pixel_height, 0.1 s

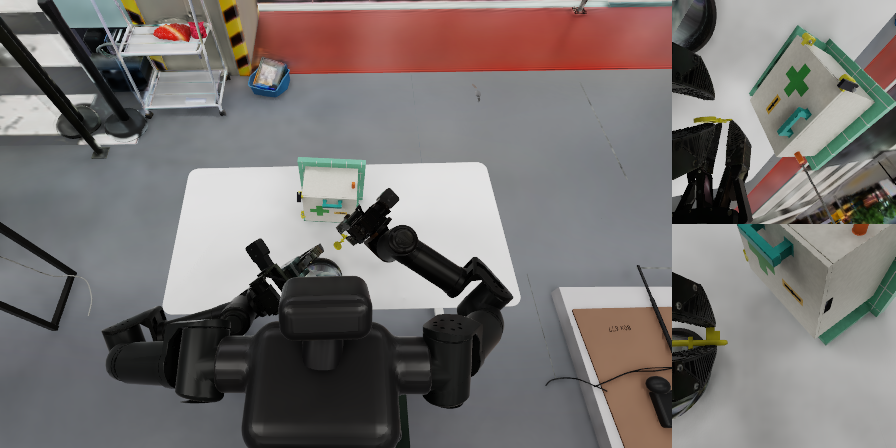R 18 1095 569, -27 92 29, 69 39 -61, 18. L -65 1041 496, 44 50 74, 68 -73 9, 23. Camera 1256, -1 87 49, 100 1 0

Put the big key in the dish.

R339236168499502502482 L316253209498499495499
